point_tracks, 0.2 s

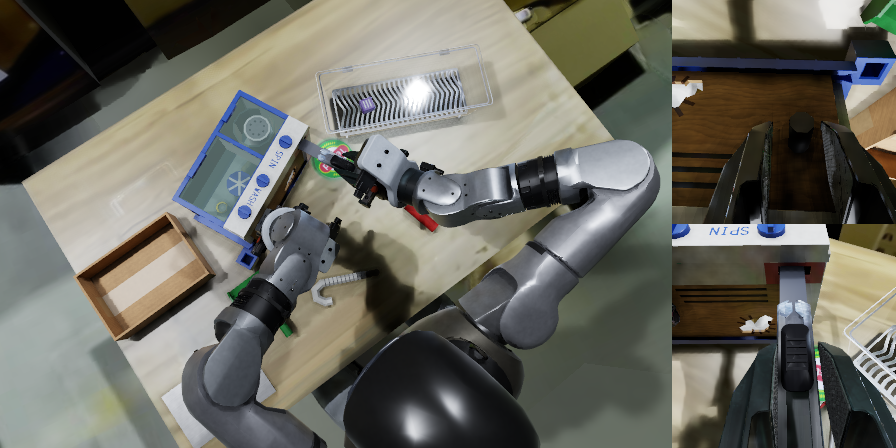R 12 -87 708, -77 -34 54, 48 -87 14, 21. L -103 6 750, -37 -8 93, -48 87 -12, 26. Camera 835, 0 -16 -99
0: (414.6, 189.4, 0.644)
1: (337.9, 177.0, 0.705)
2: (351.0, 153.3, 0.711)
10: (291.3, 235.3, 0.639)
11: (262.5, 240.4, 0.748)
12: (277.0, 215.0, 0.753)

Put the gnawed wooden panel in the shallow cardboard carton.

0: (414.6, 189.4, 0.644)
1: (341.2, 170.9, 0.707)
2: (347.7, 159.3, 0.710)
10: (291.3, 235.4, 0.639)
11: (263.4, 238.9, 0.748)
12: (276.0, 216.8, 0.753)
